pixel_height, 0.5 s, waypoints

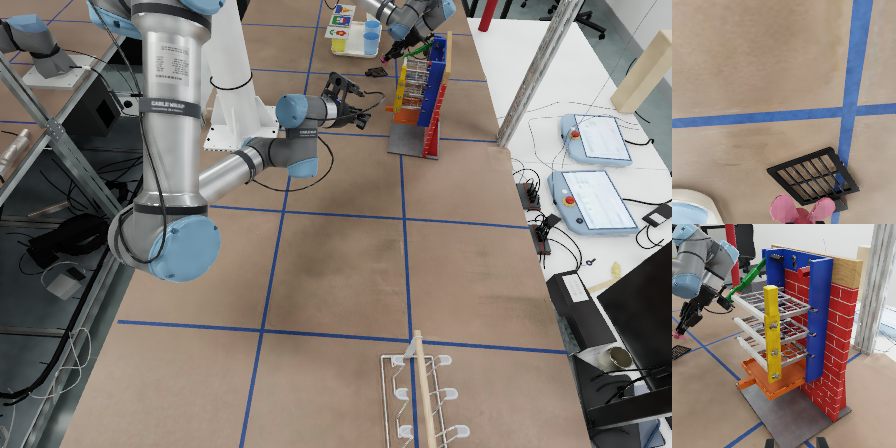R 88 696 885, 61 50 61, 70 0 -71, 32. L 241 900 1543, -65 75 13, -17 2 -99, 18. Camera 972, 1 82 58, 100 -1 0

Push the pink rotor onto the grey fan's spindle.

R363115276501500500501 L388055078501499498482
